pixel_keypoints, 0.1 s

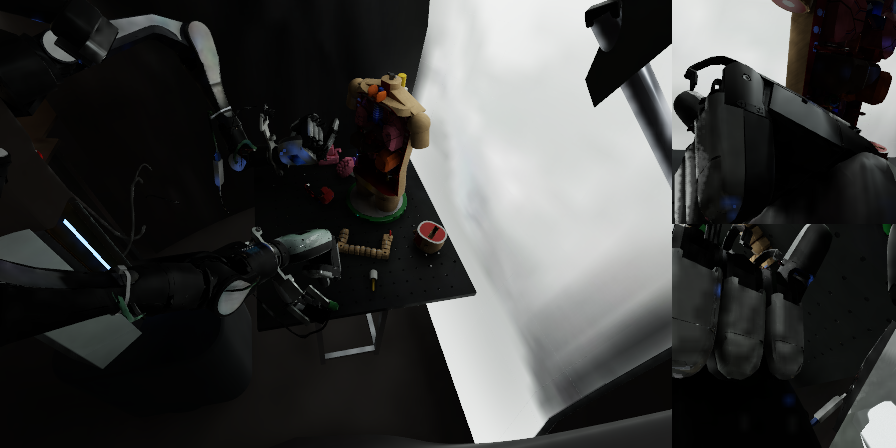R -37 127 641, -15 58 80, -53 64 -56, 35, tips 51 109 75, 54 49 79, 28 80 14, 41 79 -2, 54 79 -14. L -32 -262 873, 70 -46 54, 70 32 -64, 53, tips 37 -114 76, 38 -35 79, 23 -73 15, 37 -72 0, 52 -72 -12. Camera 630, -2 -65 -76

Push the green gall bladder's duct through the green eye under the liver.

R489550514491586506478615511t500500500i500501500 L451370500499351497477345503t500501500i500500500l500500500
